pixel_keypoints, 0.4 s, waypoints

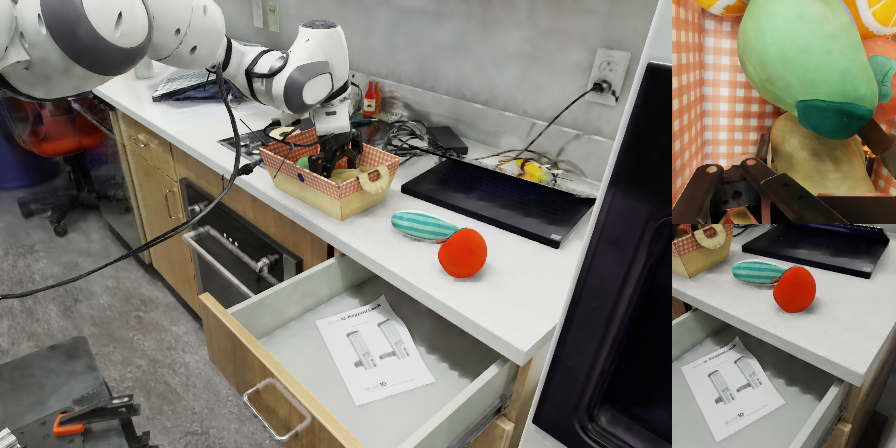R 9 -92 1067, 11 75 66, 66 -55 52, 80. Camera 695, 0 -86 -51

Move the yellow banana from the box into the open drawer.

R497368498489455499517423496
